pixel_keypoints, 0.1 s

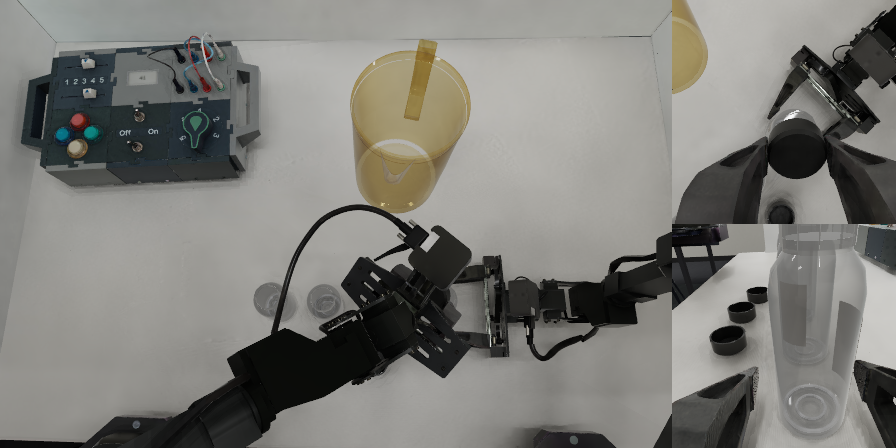R 158 128 784, -98 5 21, 0 -97 26, 66. L 119 89 634, 49 -10 87, 71 63 -33, 39. Camera 835, -4 -26 -96

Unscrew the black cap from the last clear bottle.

R708620476626667473623577479 L522665508601626470573583470
